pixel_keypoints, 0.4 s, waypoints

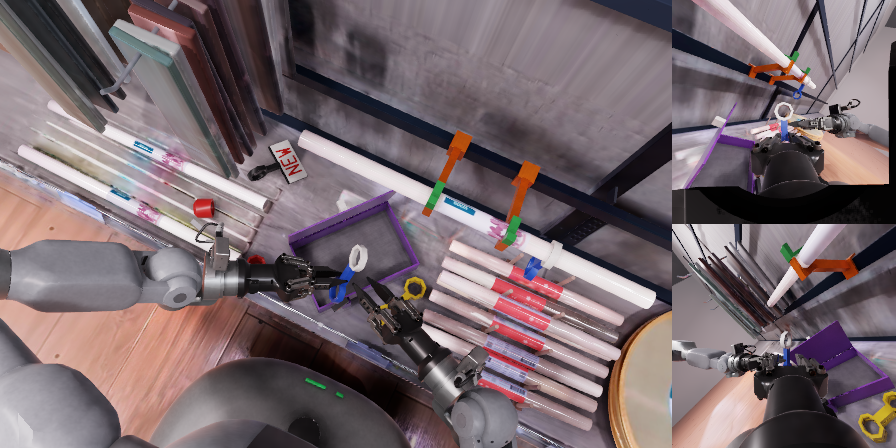R 51 110 1015, -63 -68 38, 66 -20 73, 39. L 8 99 1040, 96 3 27, 18 67 -72, 16. Camera 1291, 0 -29 -96

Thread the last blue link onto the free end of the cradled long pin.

R558642515505574516523564512 L440580500505586505504575495
